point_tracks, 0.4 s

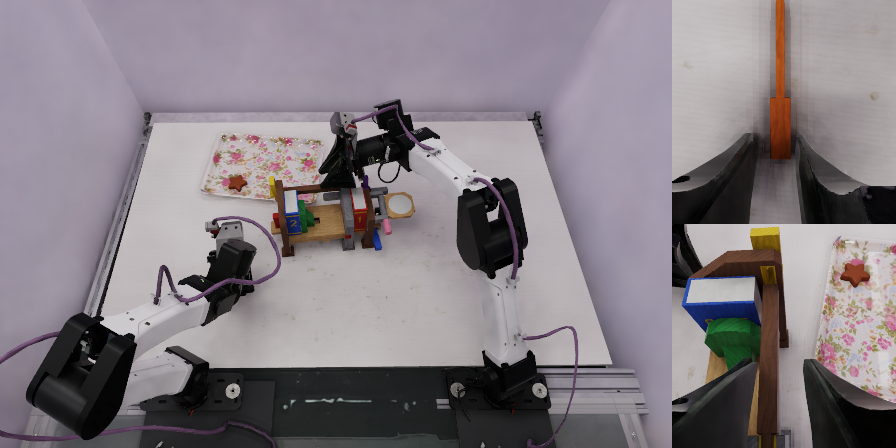R -27 -107 991, -96 24 15, -11 -81 58, 33. L -225 122 1020, -12 -21 97, 99 -12 10, 30. Camera 952, 0 -53 -85
0: (376.6, 161.7, 0.973)
1: (325.1, 184.9, 0.975)
2: (322.8, 166.9, 1.006)
10: (231.6, 297.0, 0.904)
11: (248.3, 276.0, 1.023)
12: (226.0, 278.8, 1.018)

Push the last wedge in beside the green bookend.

0: (376.9, 160.2, 0.954)
1: (324.5, 184.1, 0.958)
2: (321.8, 164.8, 0.986)
10: (232.3, 295.3, 0.905)
11: (249.5, 274.1, 1.023)
12: (227.7, 277.0, 1.020)
